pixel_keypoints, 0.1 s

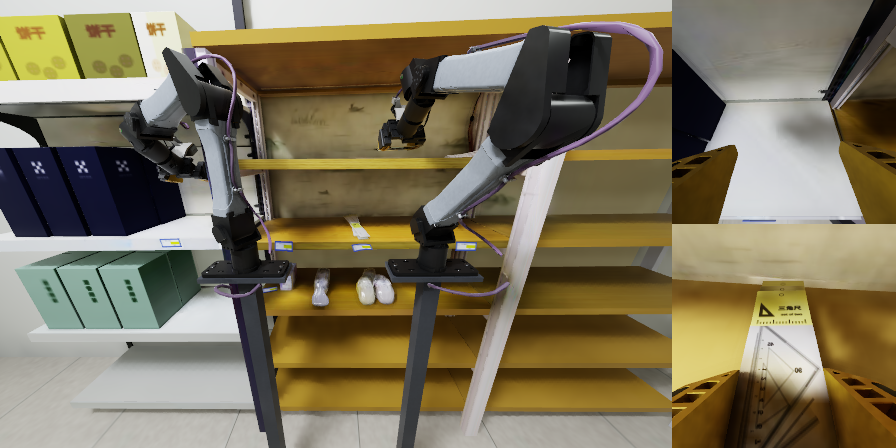R 198 -254 655, -5 24 97, 100 -6 7, 74. L -504 -161 709, 2 28 96, 100 -3 -1, 93. Camera 264, -2 -95 -31

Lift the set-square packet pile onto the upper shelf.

R578341538556380536570379529 L331403500376432500342433500
